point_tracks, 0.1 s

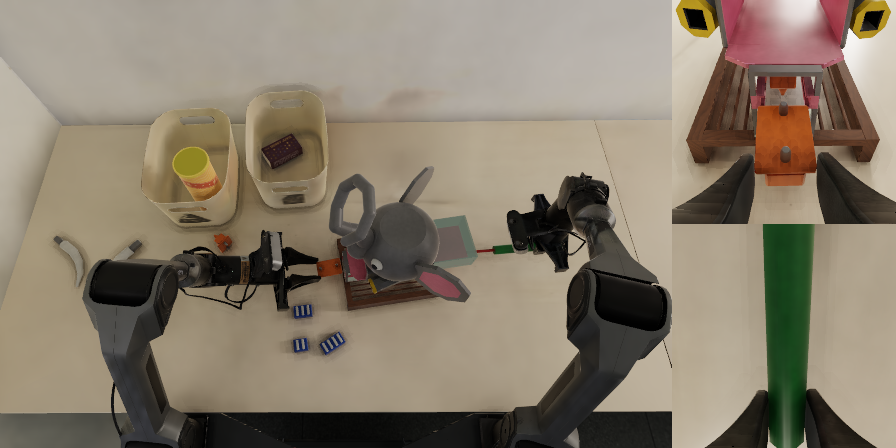R 428 46 919, 8 42 90, -9 -90 43, 18. L -47 94 889, 92 3 39, 15 89 -43, 33. Camera 915, -1 -42 -91
0: (559.3, 221.3, 0.811)
1: (540.0, 253.8, 0.911)
2: (534.9, 237.5, 0.928)
10: (254.8, 270.6, 0.843)
11: (314.6, 281.9, 0.878)
12: (311.3, 257.9, 0.900)

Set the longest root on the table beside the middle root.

0: (559.3, 221.3, 0.811)
1: (538.9, 250.4, 0.915)
2: (535.9, 240.8, 0.924)
10: (254.5, 271.1, 0.842)
11: (314.0, 280.6, 0.879)
12: (311.0, 259.4, 0.899)
